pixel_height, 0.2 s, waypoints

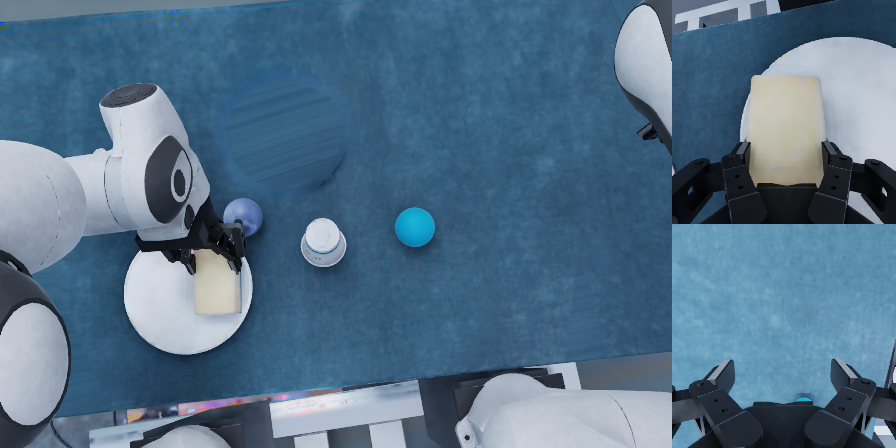R 366 692 317, 0 100 0, 17 0 -99, 85. L -191 957 152, 18 85 -50, -98 18 -4, 56. Camera 994, 0 97 22, 100 0 0

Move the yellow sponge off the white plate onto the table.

R637098302500500500500 L211264068500500500460
